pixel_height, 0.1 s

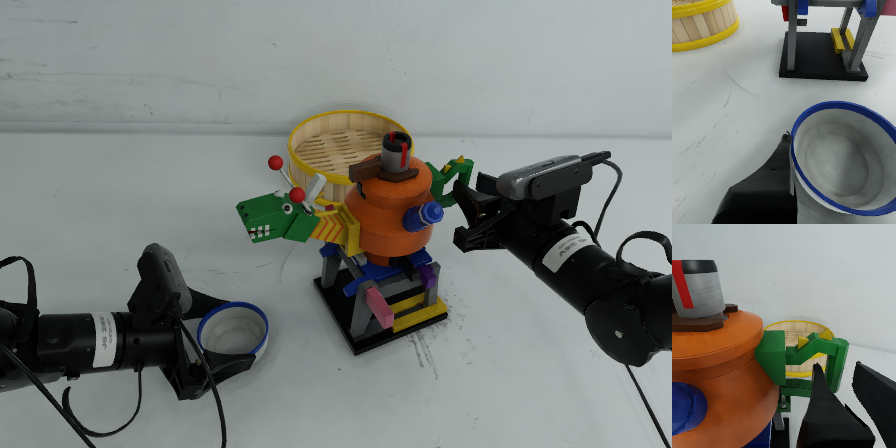R 165 344 444, -43 10 90, 90 0 43, 29. L -117 473 330, 75 51 42, 49 0 -87, 81. Camera 515, 1 67 74, 100 -1 0

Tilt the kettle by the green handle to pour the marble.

R469183172500501499501 L230334043500500500489
